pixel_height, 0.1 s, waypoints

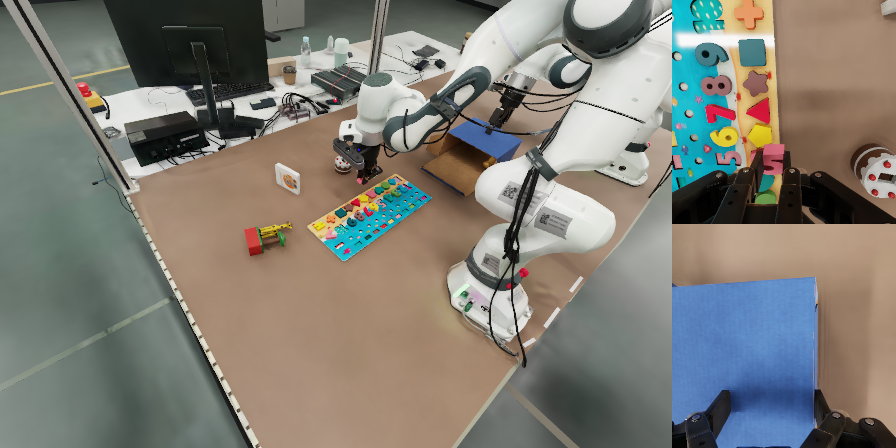R 691 635 1113, -17 97 -15, 73 22 65, 80. L 141 658 799, 3 99 12, -64 -7 76, 22. Camera 752, 6 75 66, 100 -8 0

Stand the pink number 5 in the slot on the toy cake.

R491133112500499499501 L359176098499523496478
